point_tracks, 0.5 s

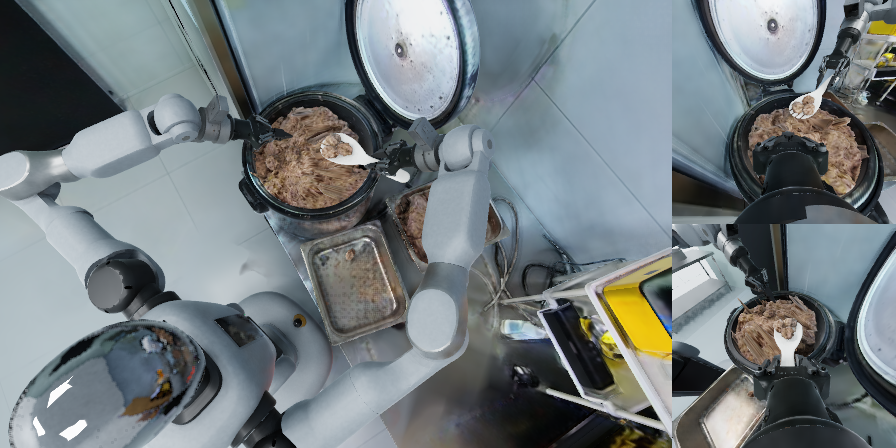R 91 -167 968, -57 -8 82, 53 -79 30, 35. L -125 -240 1002, 78 -4 63, 25 93 -26, 0. Camera 1219, 0 -27 -96
0: (403.1, 157.5, 0.870)
1: (365.1, 168.7, 0.960)
2: (375.6, 153.2, 0.976)
10: (249.4, 130.6, 0.927)
11: (290.9, 139.2, 1.000)
12: (289.3, 132.8, 1.005)

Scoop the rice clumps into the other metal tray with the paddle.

0: (407.0, 158.2, 0.862)
1: (371.4, 163.9, 0.957)
2: (375.2, 158.2, 0.963)
10: (239.0, 133.7, 0.927)
11: (281.3, 142.1, 0.999)
12: (279.8, 135.7, 1.005)
